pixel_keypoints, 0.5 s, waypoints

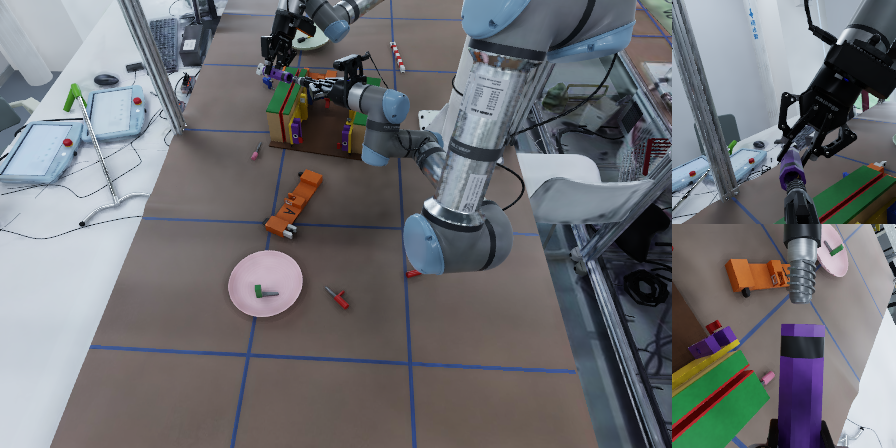R -200 -474 1297, -31 92 23, -60 -1 -80, 31. L -74 -407 1202, -73 -38 56, 68 -48 56, 11. Camera 1026, 0 -58 -82

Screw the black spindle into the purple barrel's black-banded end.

R447216500438276490435272510 L502304504475290501470292506
